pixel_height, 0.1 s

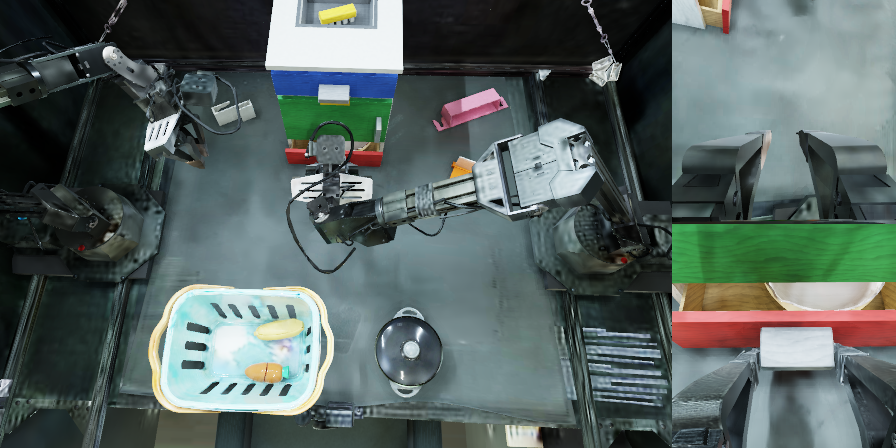R -13 737 392, 3 56 83, 100 -2 -2, 50. L -253 651 366, 42 87 -25, 2 -28 -96, 21. Camera 777, -1 94 34, 100 1 0

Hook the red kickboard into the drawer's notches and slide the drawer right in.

R335158043500501500457 L203158126500500500501
